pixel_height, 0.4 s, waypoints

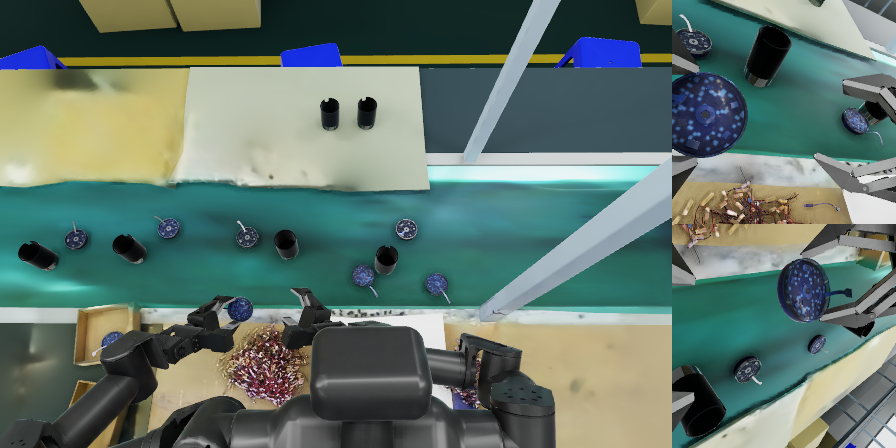R -138 1187 264, -66 48 58, 30 -54 79, 78. L -289 1184 245, 50 68 54, 13 55 -82, 61. Camera 1313, -2 92 38, 100 2 0

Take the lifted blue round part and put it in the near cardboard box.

R315302115493525509501 L210327123492465490483
